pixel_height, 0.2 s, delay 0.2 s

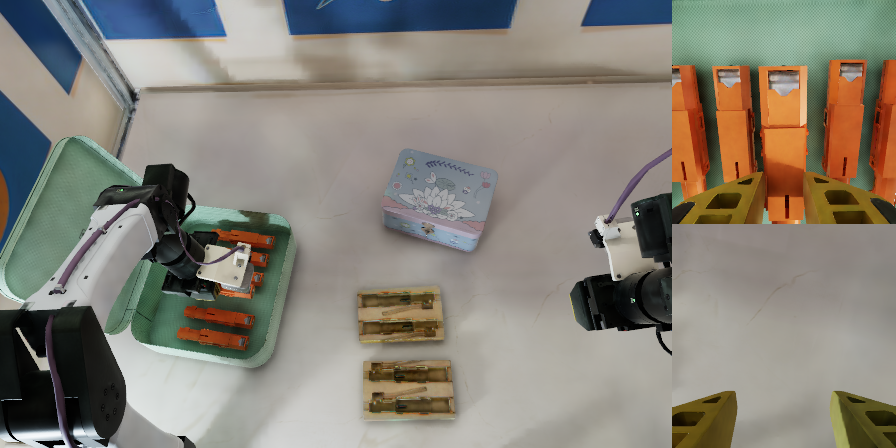R 290 688 220, -5 96 28, 99 1 14, 45. L -274 788 304, 18 98 -4, -18 -1 -98, 18. Camera 856, -8 89 46, 100 10 0

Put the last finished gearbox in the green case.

R605303168500500500499 L216284070500501500486
